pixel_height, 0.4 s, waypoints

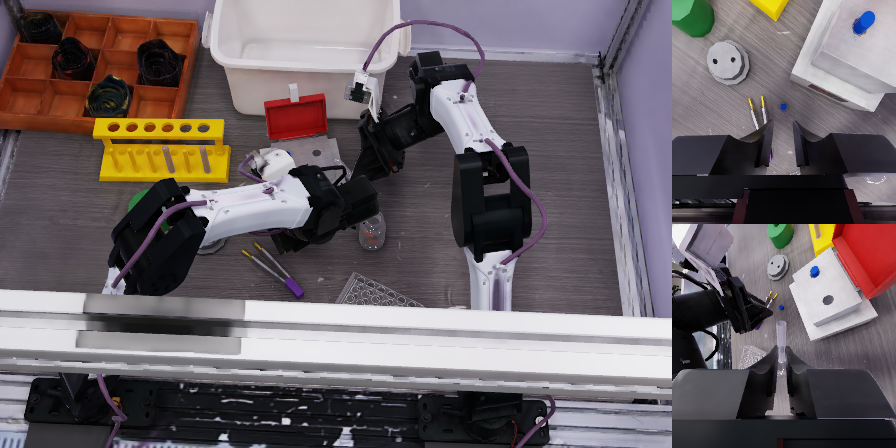R 37 1152 759, -85 51 -13, 15 48 86, 10. L -79 1219 689, -39 74 55, 82 0 58, 30. Camera 1284, 0 87 50, 100 0 0

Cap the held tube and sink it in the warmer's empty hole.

R355175132500500500490 L286231062501502502499
